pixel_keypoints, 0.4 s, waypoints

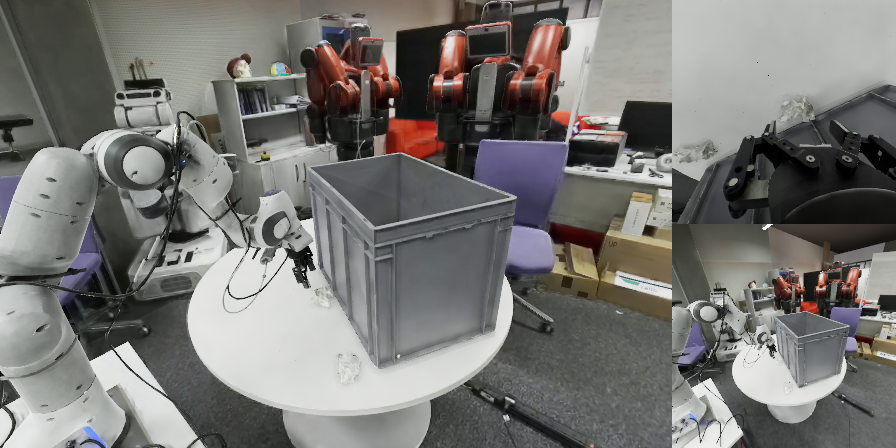R -86 190 1148, 31 82 48, 12 -53 84, 87. Camera 742, -7 -91 -41

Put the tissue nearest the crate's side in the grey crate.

R466564530480619522478588532
